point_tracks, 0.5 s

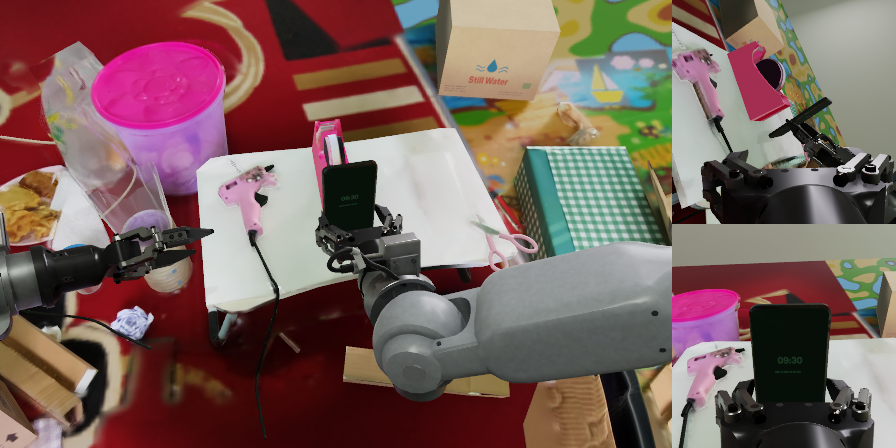R 19 -21 761, -22 -47 85, 97 -16 17, 79. L -177 24 659, 83 -19 52, 46 -30 -84, 96. Camera 689, 0 -59 -81
0: (371.4, 251.7, 0.659)
1: (316.7, 215.5, 0.753)
2: (380.2, 205.4, 0.769)
10: (101.9, 263.2, 0.596)
11: (211.8, 229.6, 0.611)
12: (190.9, 253.6, 0.708)

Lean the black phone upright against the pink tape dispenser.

0: (362.6, 250.9, 0.680)
1: (327.5, 210.8, 0.778)
2: (364.1, 205.6, 0.784)
10: (102.2, 262.3, 0.596)
11: (212.0, 228.1, 0.609)
12: (191.3, 252.3, 0.707)
